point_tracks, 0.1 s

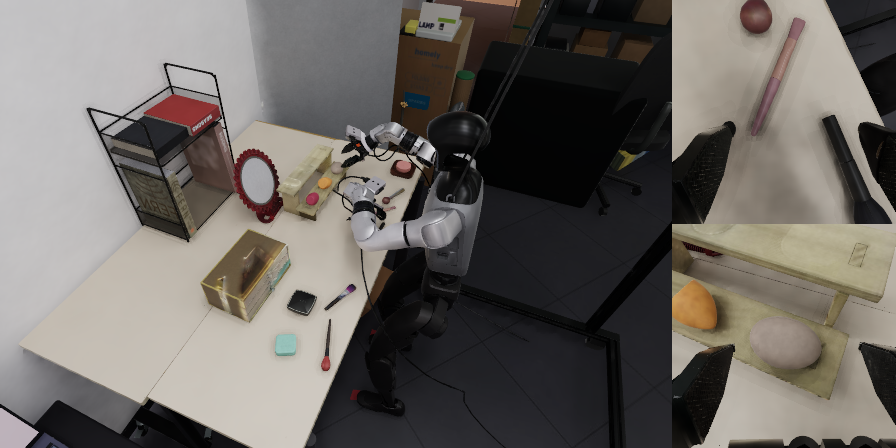R 29 -239 1456, -79 42 44, 3 -70 71, 82. L 128 -42 1340, 44 28 85, 71 47 -52, 81. Camera 974, 0 -70 -71
0: (371.2, 141.5, 1.403)
1: (343.7, 166.7, 1.420)
2: (344.0, 150.4, 1.492)
10: (360.3, 199.5, 1.238)
11: (385.8, 218.5, 1.314)
12: (362.8, 204.8, 1.367)

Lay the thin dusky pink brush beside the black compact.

0: (371.2, 141.5, 1.403)
1: (343.7, 166.7, 1.420)
2: (344.0, 150.3, 1.492)
10: (361.0, 193.0, 1.249)
11: (386.1, 214.1, 1.321)
12: (365.3, 198.6, 1.377)
